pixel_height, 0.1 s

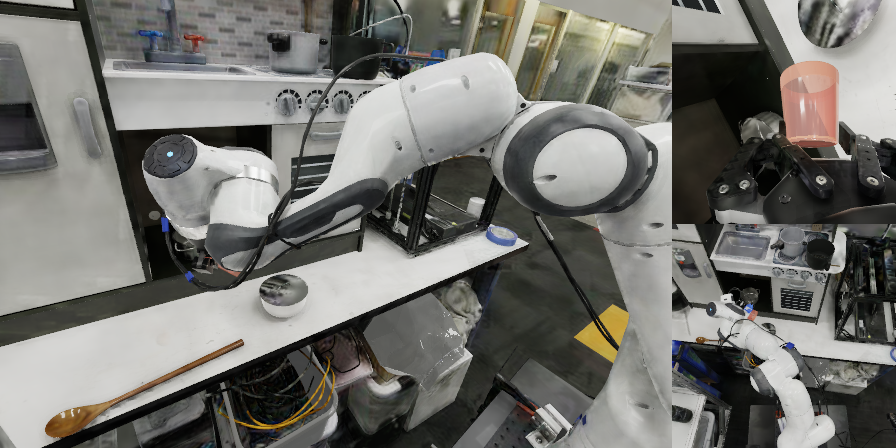R -231 416 600, -9 81 57, -5 57 -82, 61. Camera 585, 4 48 88, 100 -8 0

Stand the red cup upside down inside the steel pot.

R222237196497532536460
